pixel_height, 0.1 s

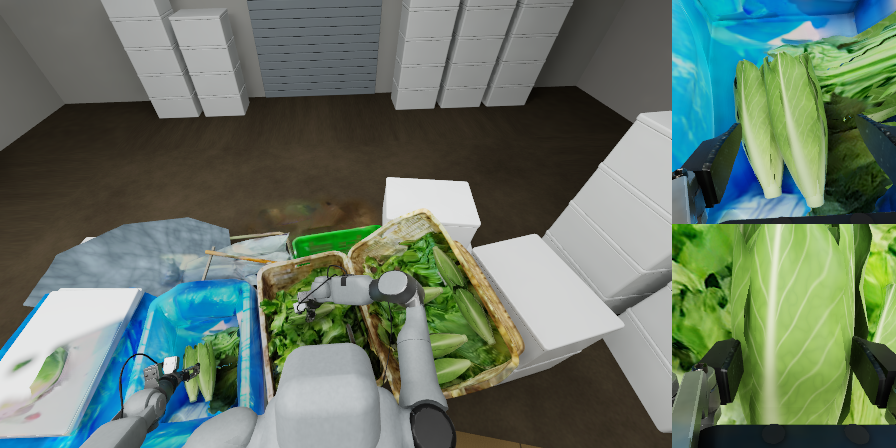R -170 1256 595, -33 94 13, -27 -23 94, 67. L -580 1140 330, -12 82 56, 98 0 22, 79. Camera 1616, -1 73 68, 100 2 0

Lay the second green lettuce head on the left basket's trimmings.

R304314354500500501490 L188367476500500500501
